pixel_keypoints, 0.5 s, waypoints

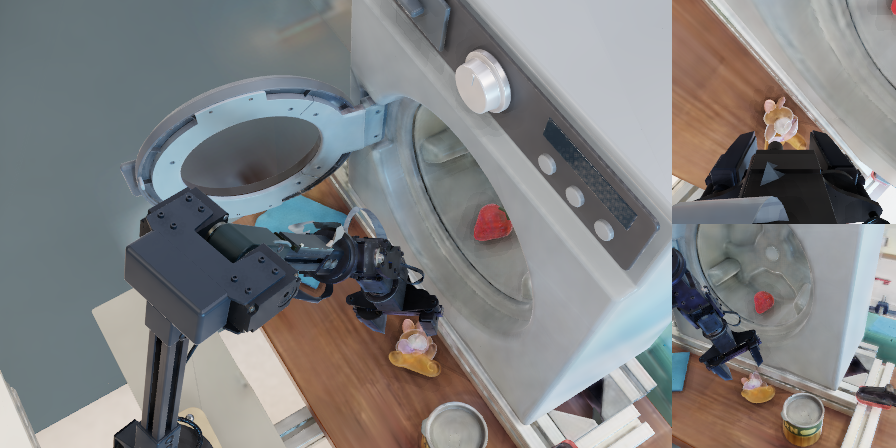R 75 107 910, 33 47 82, 93 0 -38, 47. Camera 936, 0 -48 -88

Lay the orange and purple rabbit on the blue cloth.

R536585514537656511599654512
